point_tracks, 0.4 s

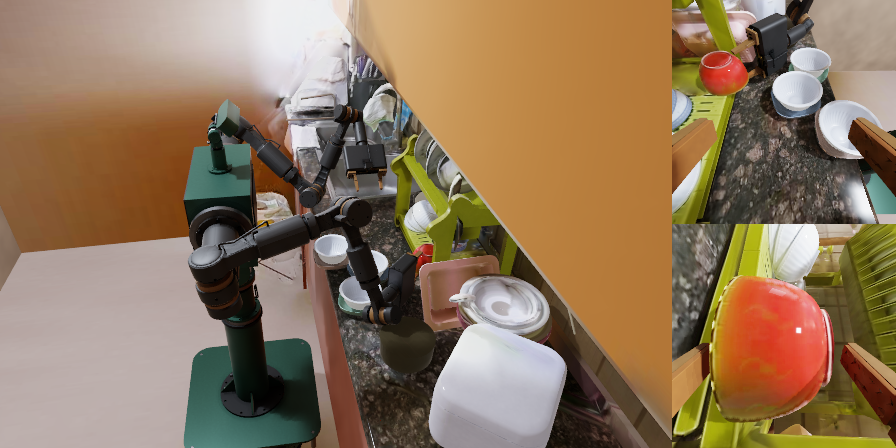R 253 125 1559, 57 -43 69, 2 -84 -54, 72. L 111 -125 1677, 12 91 -39, -99 8 -12, 72. Camera 1066, 0 -83 -57
0: (398.8, 284.4, 1.476)
1: (416.2, 276.0, 1.584)
2: (419.3, 252.4, 1.534)
10: (363.9, 155.7, 1.724)
11: (355.6, 187.7, 1.672)
12: (382.6, 185.6, 1.683)

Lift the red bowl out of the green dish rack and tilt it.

0: (402.5, 279.2, 1.490)
1: (419.9, 267.7, 1.591)
2: (422.0, 251.3, 1.556)
10: (363.9, 155.7, 1.724)
11: (355.6, 187.7, 1.672)
12: (382.6, 185.7, 1.683)
